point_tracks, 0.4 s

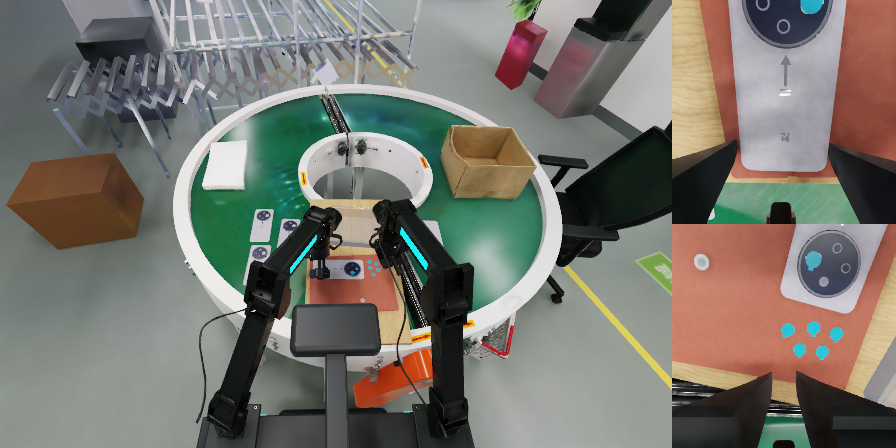R 150 127 954, -2 65 76, -27 -74 62, 19. L -51 141 992, -5 63 77, 2 77 -63, 75. Camera 922, 2 -64 -76
0: (389.9, 241.5, 0.862)
1: (386.1, 269.8, 0.942)
2: (381.6, 259.5, 0.966)
10: (320.5, 246.0, 0.900)
11: (320.2, 280.2, 0.962)
12: (320.4, 255.0, 1.022)

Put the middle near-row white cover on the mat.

0: (389.9, 241.6, 0.862)
1: (386.1, 269.9, 0.942)
2: (381.5, 259.5, 0.966)
10: (318.2, 244.9, 0.896)
11: (320.4, 280.5, 0.956)
12: (320.7, 253.0, 1.022)
